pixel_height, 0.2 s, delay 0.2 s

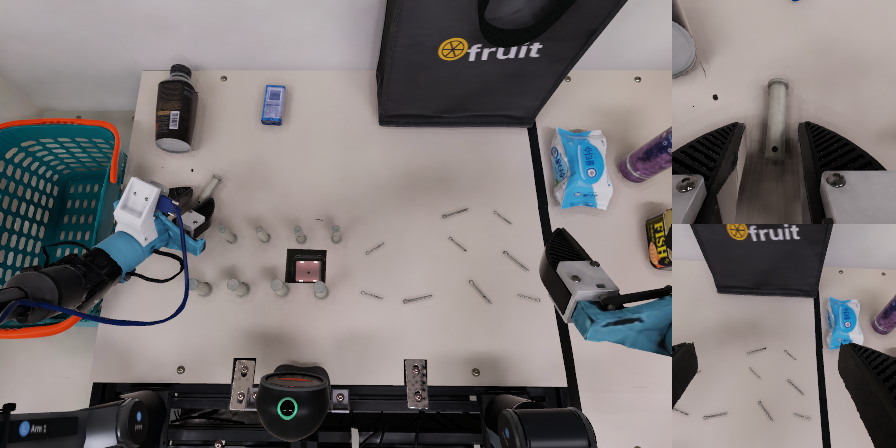R 259 360 90, -1 64 77, 100 -2 3, 96. L -255 672 248, 39 59 71, 89 -2 -46, 33. Camera 691, -1 96 29, 100 1 0

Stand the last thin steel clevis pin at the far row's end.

R622243332500500500500 L202196015503502501499
